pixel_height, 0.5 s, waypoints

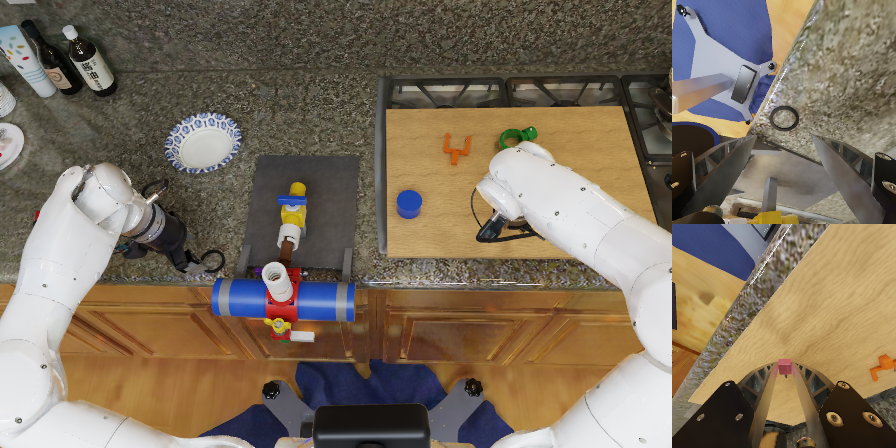R 298 920 508, 25 93 28, -65 -5 75, 15. L -356 966 480, 23 97 12, -46 -1 89, 72. Camera 1031, -6 87 49, 100 7 0

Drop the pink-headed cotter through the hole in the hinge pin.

R437234123477528558485 L199252065500500500501
